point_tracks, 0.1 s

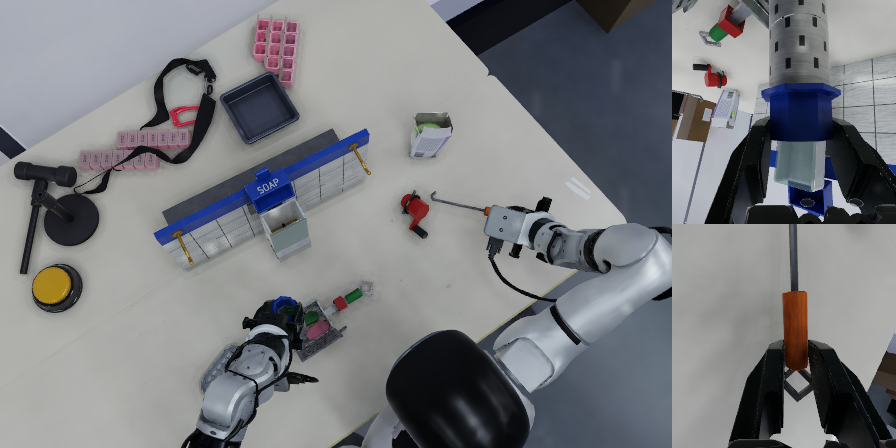R 294 -13 1130, -29 -26 92, 25 -95 -19, 16. L -77 124 993, 16 -43 89, -99 -7 14, 37. Camera 1139, 0 -29 -96
0: (548.3, 235.9, 1.020)
1: (503.9, 226.1, 1.134)
2: (510.1, 206.2, 1.127)
10: (264.7, 354.6, 0.886)
11: (266.5, 304.5, 0.997)
12: (303.4, 307.9, 0.989)

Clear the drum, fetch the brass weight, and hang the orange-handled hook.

0: (538.8, 231.2, 1.010)
1: (482.7, 212.3, 1.107)
2: (484.0, 201.1, 1.099)
10: (265.0, 354.5, 0.886)
11: (278.5, 305.5, 0.994)
12: (291.5, 306.7, 0.992)
